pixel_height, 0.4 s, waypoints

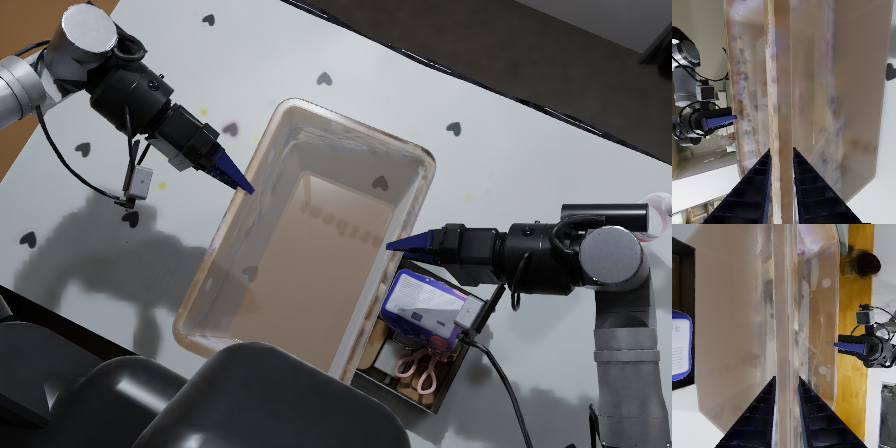R 83 890 178, -88 47 7, -45 -87 19, 22. L -129 889 266, 69 46 -56, -44 88 19, 21. Camera 1105, 0 97 24, 100 0 0

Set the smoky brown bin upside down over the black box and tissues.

R397245232500500501479 L243183231500499500479
